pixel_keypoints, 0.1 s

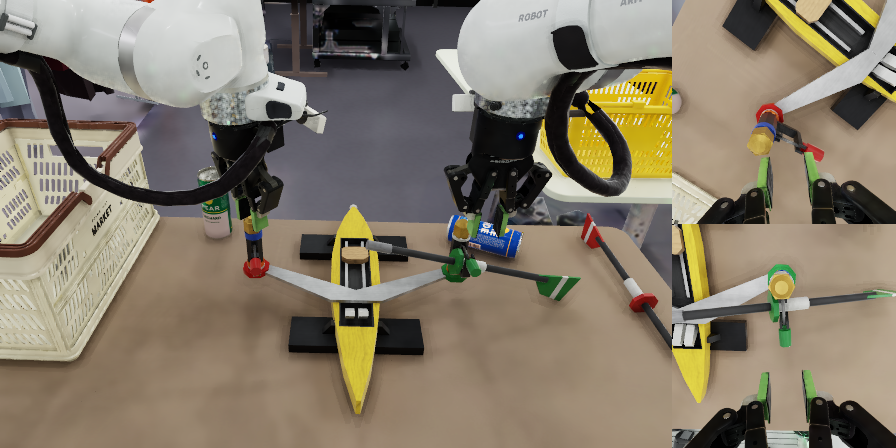R 205 2 700, -2 83 56, 100 -3 7, 33. L -125 -13 757, 1 77 63, 69 45 -57, 32. Camera 585, 2 -83 -56

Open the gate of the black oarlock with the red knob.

R666382500632503500665501500 L405390484428503494404485485
